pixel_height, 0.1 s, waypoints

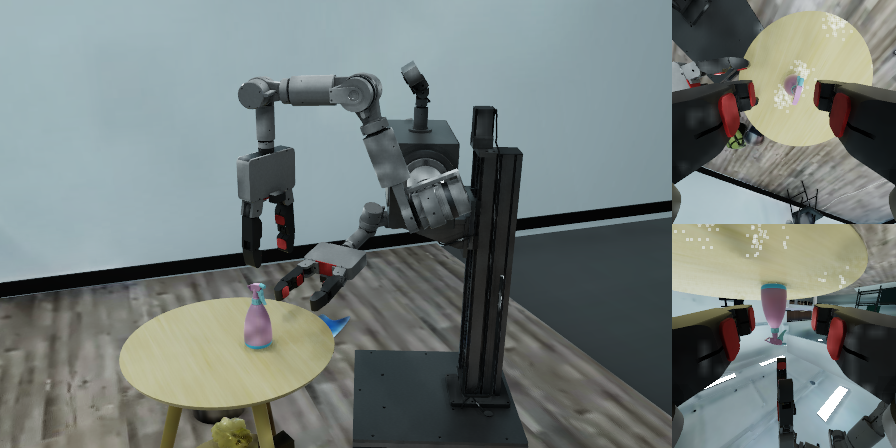R -117 898 1817, -50 17 -85, 86 0 -51, 106. L -181 711 1713, -1 100 1, -65 0 -76, 106. Base. Camera 983, 0 34 94, 100 0 0

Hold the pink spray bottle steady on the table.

R297298086500500501500 L270254272500500500500 B507501497
